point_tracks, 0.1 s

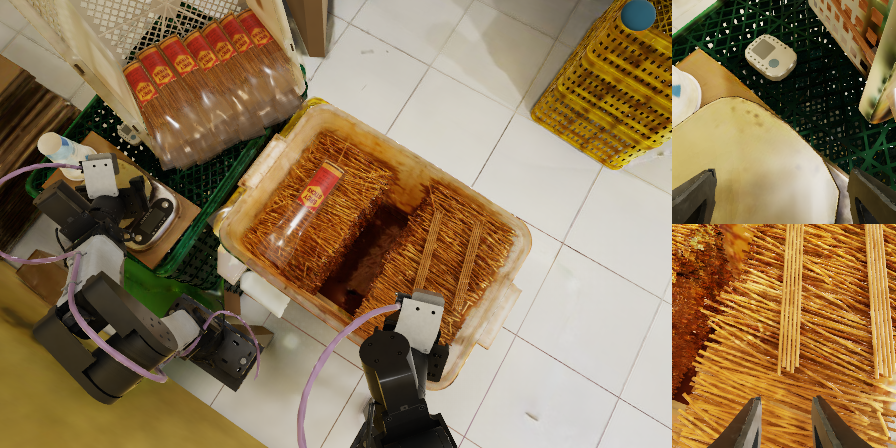R 117 138 657, 24 -50 83, 97 21 -16, 26. L -436 -84 880, -12 -58 80, 99 -11 7, 68. Camera 925, -1 -24 -97
0: (403.8, 376.9, 0.557)
1: (397.5, 310.9, 0.661)
2: (427.4, 318.1, 0.653)
10: (104.3, 216.3, 0.784)
11: (144.5, 180.6, 0.883)
12: (100.6, 185.2, 0.877)

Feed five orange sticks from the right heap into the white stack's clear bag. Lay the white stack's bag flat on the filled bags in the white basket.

0: (404.9, 374.0, 0.554)
1: (403.8, 305.0, 0.653)
2: (432.9, 314.2, 0.646)
10: (116.9, 218.0, 0.770)
11: (162.9, 185.1, 0.869)
12: (119.1, 182.2, 0.864)
